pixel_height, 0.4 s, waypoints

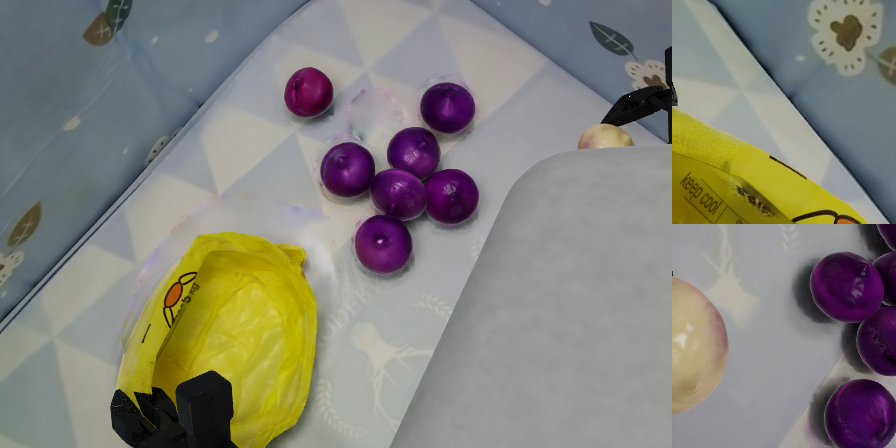R 352 762 317, -47 88 7, 15 0 99, 76. L -260 794 11, -67 55 49, 74 55 38, 6. Camera 871, 0 96 28, 100 0 0

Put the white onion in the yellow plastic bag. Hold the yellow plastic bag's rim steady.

R598155124501497506471 L124391076500500500494
